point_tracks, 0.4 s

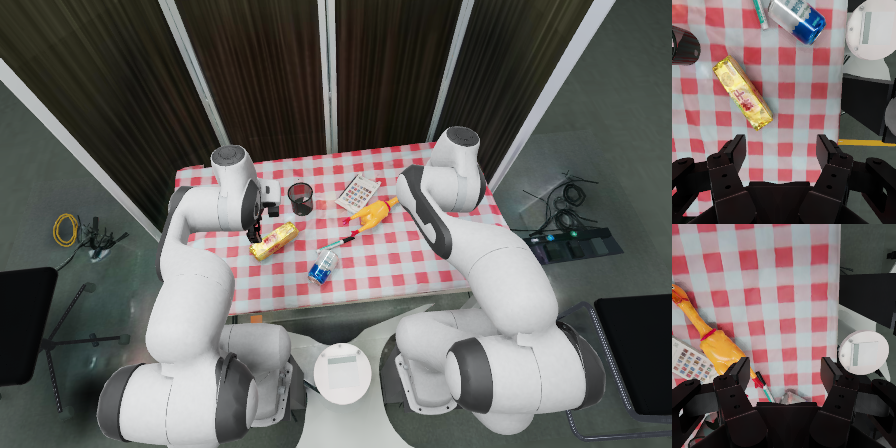R 240 -28 1102, -8 48 88, 3 88 -48, 63. L -220 12 1095, 1 48 88, 10 87 -48, 63. Camera 1254, -2 -48 -88
0: (433.3, 190.6, 0.997)
1: (418.9, 201.6, 1.121)
2: (422.7, 226.9, 1.082)
10: (249.0, 206.4, 0.990)
11: (257.9, 241.5, 1.076)
12: (257.8, 215.8, 1.115)

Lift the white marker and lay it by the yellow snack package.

0: (431.1, 190.0, 1.025)
1: (411.7, 203.0, 1.143)
2: (414.9, 222.7, 1.111)
10: (272.3, 205.0, 1.025)
11: (279.7, 234.9, 1.117)
12: (277.5, 218.3, 1.144)
